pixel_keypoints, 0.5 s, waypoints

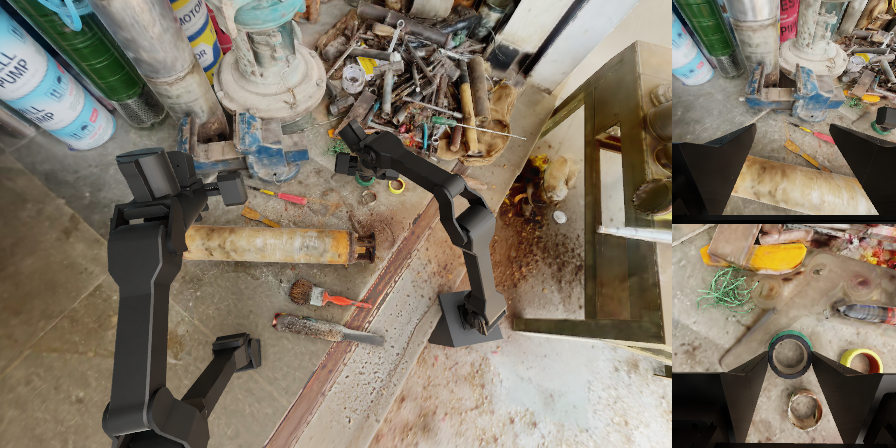R 93 -168 836, 3 -4 100, 99 13 -3, 46. L -274 -89 549, -13 -48 87, 99 -14 7, 86. Camera 766, 3 -36 -93

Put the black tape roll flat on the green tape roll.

R533412510526421508532423510 L349473500395432500344441500
